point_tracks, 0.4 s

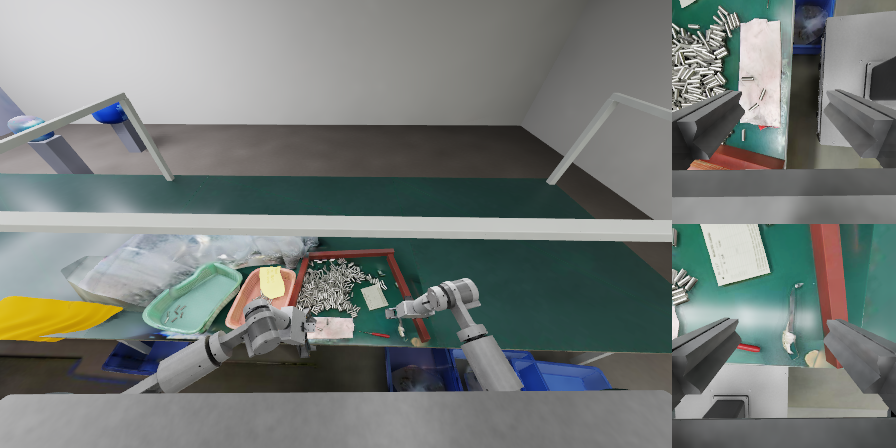R 253 351 874, 0 48 88, 100 -1 0, 74. L -80 394 812, 32 55 77, 3 81 -59, 74. Base. Camera 966, -1 -72 -70
0: (411.2, 311.4, 0.768)
1: (389.8, 316.0, 0.874)
2: (414.5, 315.7, 0.874)
10: (298.4, 328.4, 0.719)
11: (313.1, 350.0, 0.784)
12: (313.8, 321.0, 0.839)
base: (0.000, 0.000, 0.000)

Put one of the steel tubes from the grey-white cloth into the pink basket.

0: (411.1, 311.4, 0.768)
1: (389.8, 316.0, 0.874)
2: (414.4, 315.7, 0.874)
base: (0.019, -0.006, -0.003)
